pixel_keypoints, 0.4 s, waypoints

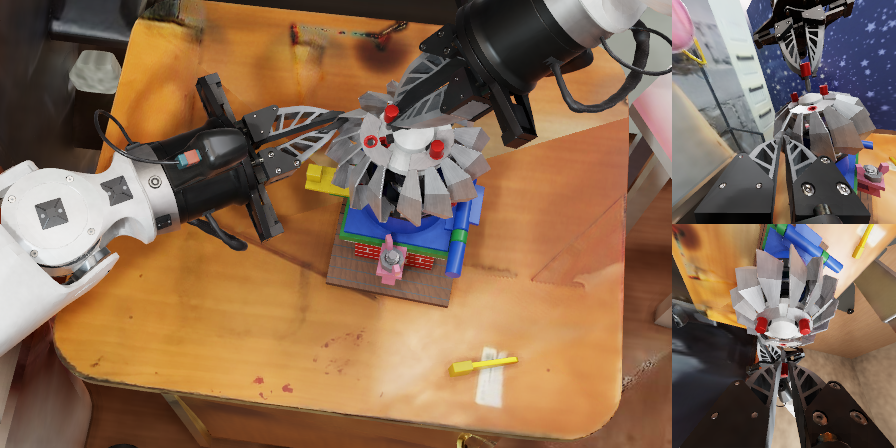R 50 -91 747, -68 41 61, 24 91 -34, 10. L -6 -89 830, 89 -34 31, 38 92 -7, 1. Camera 924, 0 -39 -92

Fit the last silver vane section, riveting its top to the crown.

R683207500560312498566344502 L375400482503360498497334497
